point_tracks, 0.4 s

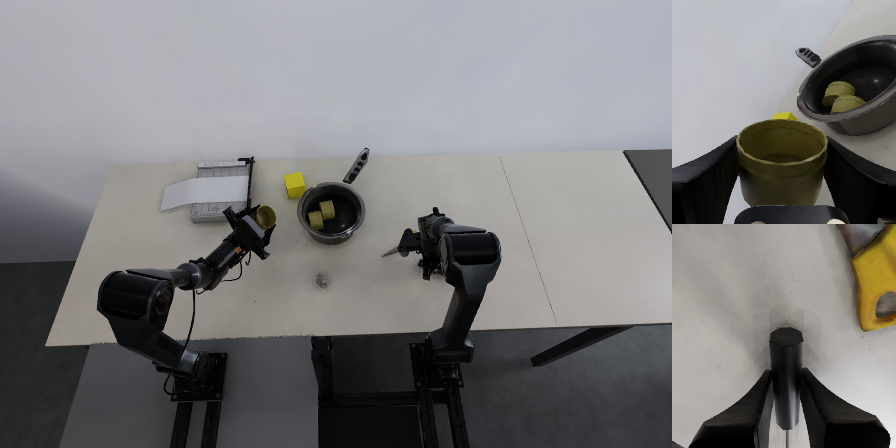R 291 127 1110, 18 60 78, 40 -77 50, 22. L -198 -16 1007, 46 -58 67, 56 78 28, 61. Camera 1031, 0 -53 -85
0: (434.0, 244.1, 1.016)
1: (431.0, 272.1, 1.100)
2: (434.8, 260.6, 1.120)
10: (234.5, 245.4, 0.926)
11: (272.3, 229.8, 1.018)
12: (253.9, 206.5, 0.996)

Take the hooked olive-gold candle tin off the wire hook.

0: (434.0, 244.4, 1.016)
1: (429.8, 276.2, 1.093)
2: (436.0, 257.3, 1.127)
10: (234.6, 245.4, 0.927)
11: (267.8, 224.1, 1.013)
12: (258.6, 212.4, 1.002)
